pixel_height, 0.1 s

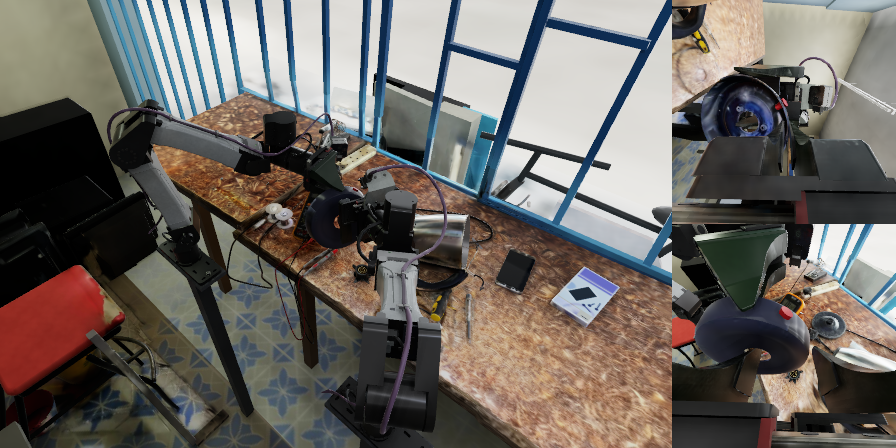R 49 622 669, -38 18 91, 92 2 38, 80. L 10 555 679, 87 5 -49, 7 -100 2, 8. Camera 853, 0 70 72, 100 0 0

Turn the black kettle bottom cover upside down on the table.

R358214233501500500458 L340189298500500500492
